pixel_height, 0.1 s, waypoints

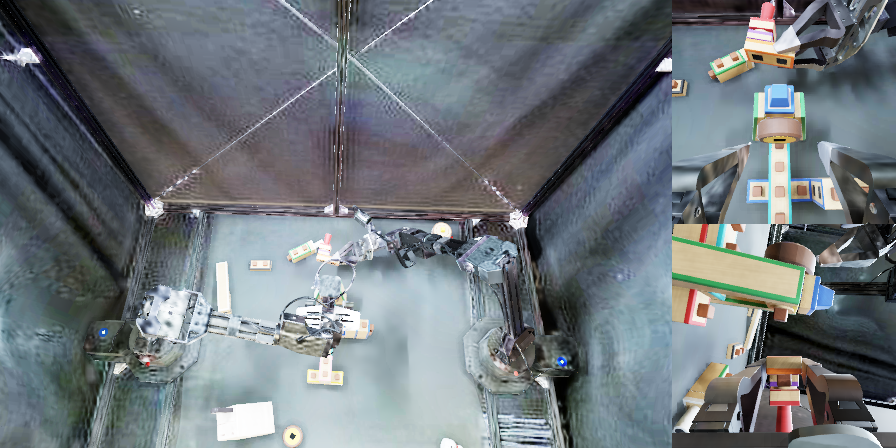R 23 1121 445, -96 7 -29, -2 -99 -17, 31. L 6 1091 311, 7 77 64, 100 -3 -7, 60. Camera 1246, 2 90 44, 100 -2 0

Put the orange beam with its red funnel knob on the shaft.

R337260124500500499469 L330302139500498503501
